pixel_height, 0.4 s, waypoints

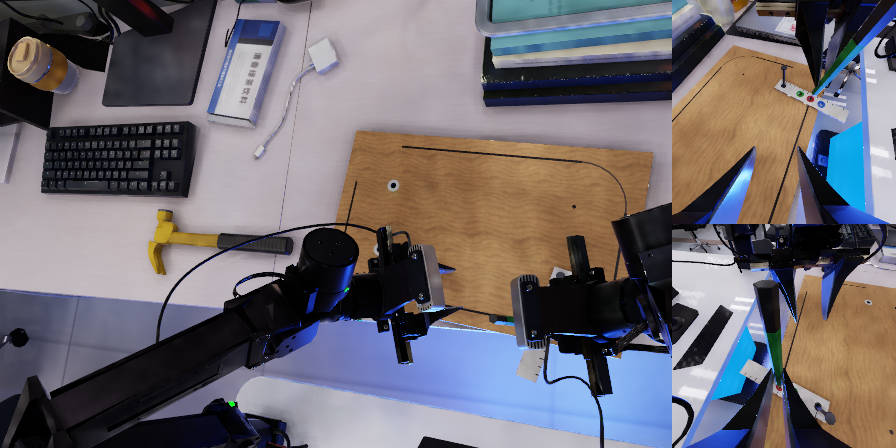R -94 745 67, -81 59 -4, -5 -1 100, 10. L -197 757 112, 74 67 11, 14 1 -99, 46. Camera 830, -41 88 25, 91 42 0

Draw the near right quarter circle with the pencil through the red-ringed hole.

R536321075500500500490 L449290072500500500501
